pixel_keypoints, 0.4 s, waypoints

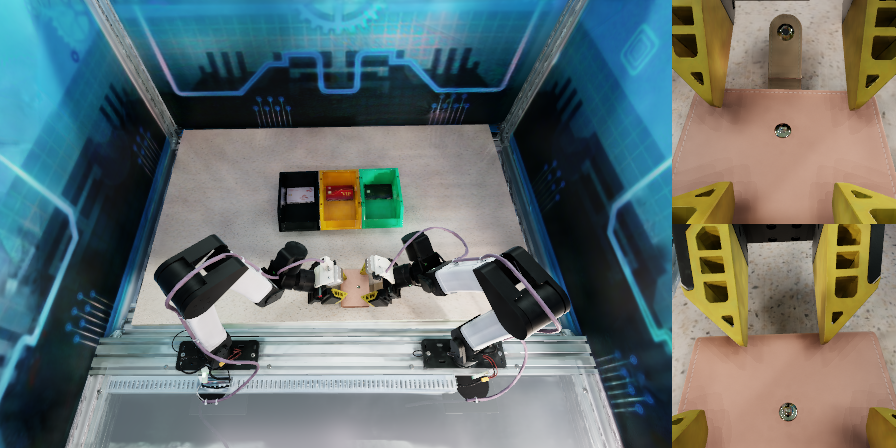R 77 162 954, -86 27 43, -1 -85 53, 65. L 18 167 959, 89 20 40, 3 86 -51, 40. Camera 942, -1 -50 -86

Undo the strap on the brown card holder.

R574574496532614493531566497 L465584500507607502506579498
